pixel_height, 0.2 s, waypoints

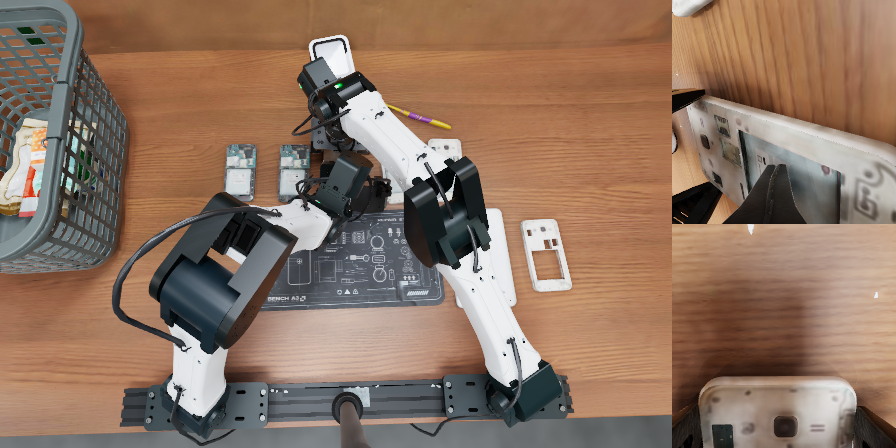R 9 769 435, 1 97 25, 100 0 -2, 69. L 12 767 360, 12 71 69, -6 70 -71, 0. Camera 783, 0 95 32, 100 0 0

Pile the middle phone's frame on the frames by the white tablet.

R342144013500501499492 L340181006497501501500
